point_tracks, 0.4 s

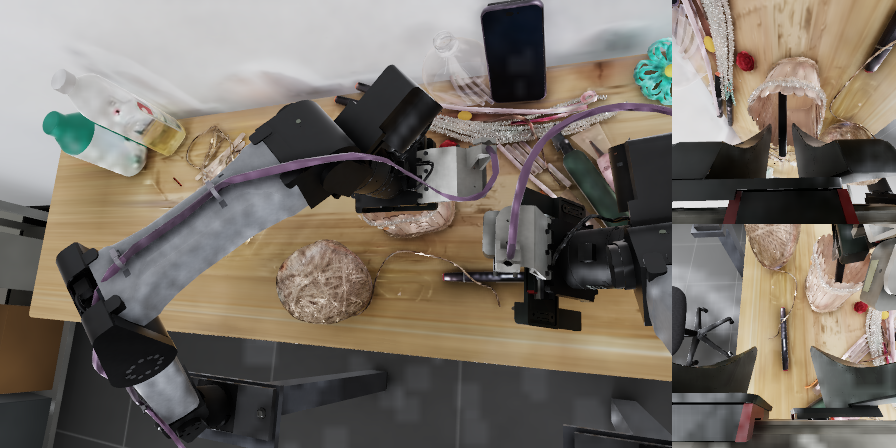R 216 54 589, -56 13 82, 9 -97 21, 86. L 72 -53 679, 48 4 87, 1 100 -5, 32. Camera 703, -42 -21 -88
0: (625.2, 263.8, 0.491)
1: (518.9, 315.6, 0.577)
2: (520.1, 226.1, 0.600)
10: (348.0, 173.6, 0.574)
11: (389.2, 204.1, 0.678)
12: (388.7, 166.0, 0.680)

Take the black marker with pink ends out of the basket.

0: (625.0, 263.9, 0.490)
1: (518.9, 316.1, 0.577)
2: (520.1, 225.7, 0.600)
10: (345.5, 176.6, 0.583)
11: (384.4, 207.6, 0.688)
12: (384.1, 170.3, 0.691)
